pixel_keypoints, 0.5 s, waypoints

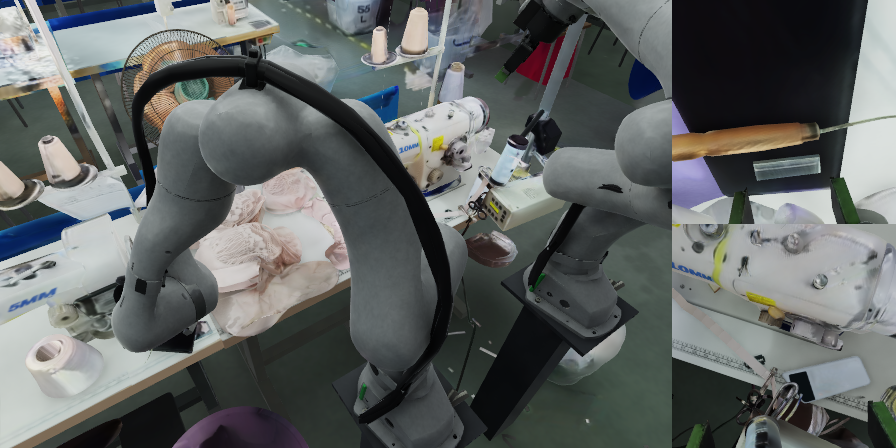R 398 -357 1017, -35 49 79, 54 -58 60, 87. L -446 235 963, -44 62 65, -7 70 -71, 49. Camera 877, 0 -71 -70

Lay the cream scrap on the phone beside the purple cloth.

R703212500659290498673263502 L358532433339595443352561441
